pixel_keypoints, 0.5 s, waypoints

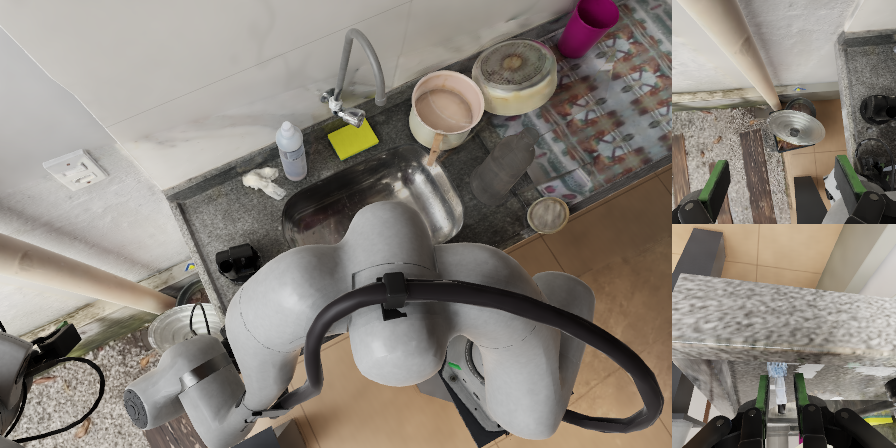R -155 253 1052, 48 -11 87, -62 -74 25, 25. L -434 170 690, -23 -15 96, 91 -39 15, 90. Camera 1104, 0 -28 -96

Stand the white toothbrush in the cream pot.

R396701503438688504424659505
